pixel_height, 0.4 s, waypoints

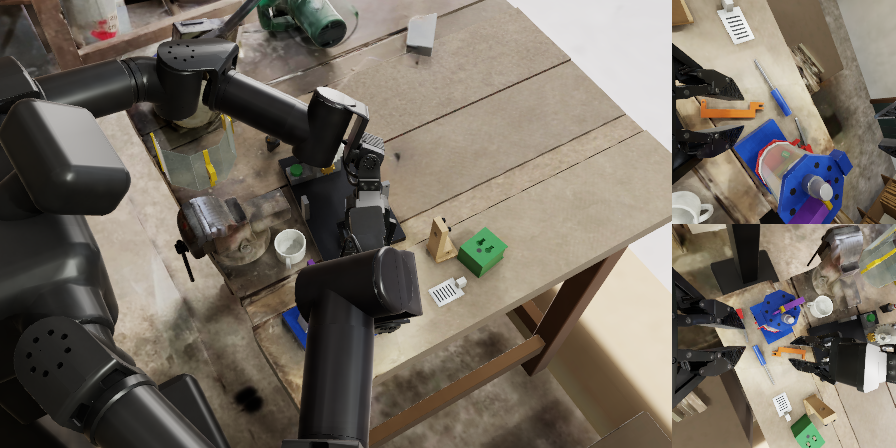R 42 1034 501, -8 95 31, 99 4 13, 25. L 60 1167 642, -1 86 -50, -100 0 2, 37. Camera 1211, 0 84 55, 100 0 0

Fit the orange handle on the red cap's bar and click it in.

R359314177500500500501 L364290018500500500499
